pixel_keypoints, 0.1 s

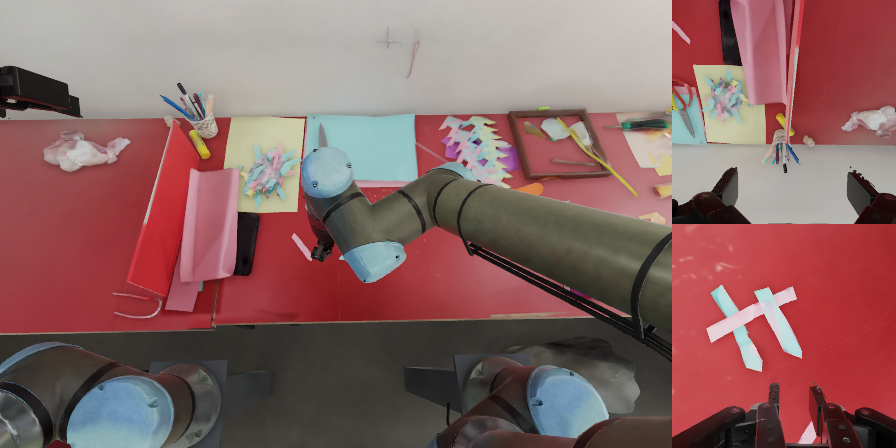R -13 45 743, 0 39 92, -39 85 -36, 27. L -370 -145 407, -1 -11 99, -100 2 -1, 87. Camera 758, 1 -39 -92

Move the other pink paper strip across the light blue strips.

R468496514479518508467536516
